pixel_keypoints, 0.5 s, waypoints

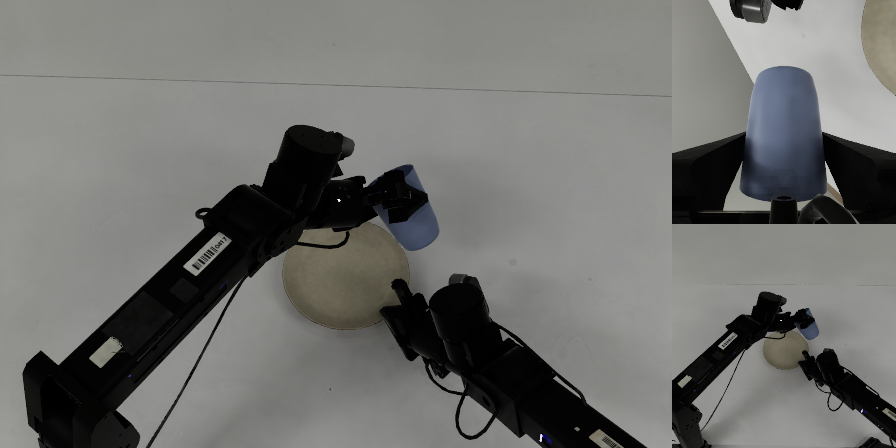R 72 129 884, -53 -19 82, -40 -80 -44, 5. L 86 -27 801, 80 -5 60, -60 10 80, 67. Camera 883, 1 -51 -86

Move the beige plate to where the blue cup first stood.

R725699489682641502683622506 L563496585626505537642473586
